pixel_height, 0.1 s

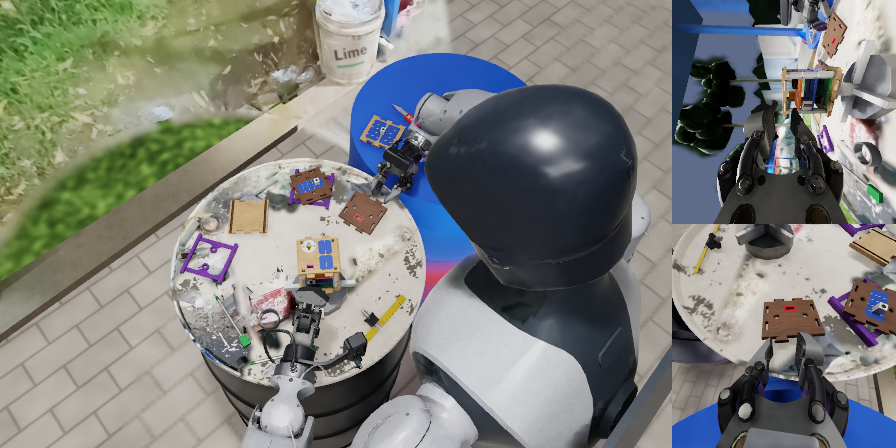R 113 1160 781, -57 47 -67, -77 -3 64, 31. L -40 1018 454, 19 1 98, 0 100 0, 16. Camera 1192, 0 86 52, 100 0 0

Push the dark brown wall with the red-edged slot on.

R381200026500500498469 L314295174500500500500
